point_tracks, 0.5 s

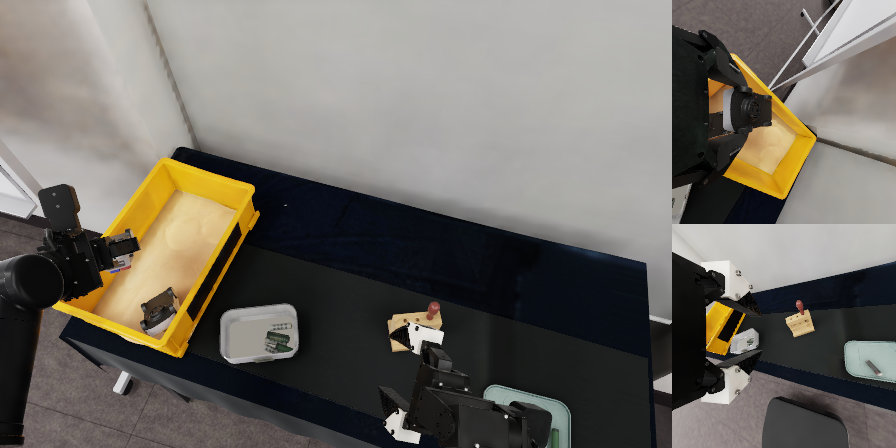R 92 240 831, -23 3 97, -25 96 -9, 83. L -455 54 961, -20 -3 98, 94 -28 18, 76. Camera 1058, 0 -53 -84
0: (416.1, 381.8, 0.714)
1: (395.8, 332.9, 0.836)
2: (381.8, 391.5, 0.826)
10: (91.5, 257.0, 0.843)
11: (133.9, 244.0, 0.969)
12: (84.9, 258.0, 0.952)

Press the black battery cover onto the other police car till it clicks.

0: (416.1, 381.8, 0.714)
1: (395.7, 333.0, 0.836)
2: (381.8, 391.4, 0.826)
10: (103.2, 266.2, 0.889)
11: (132.5, 255.5, 1.011)
12: (105.7, 264.2, 1.001)
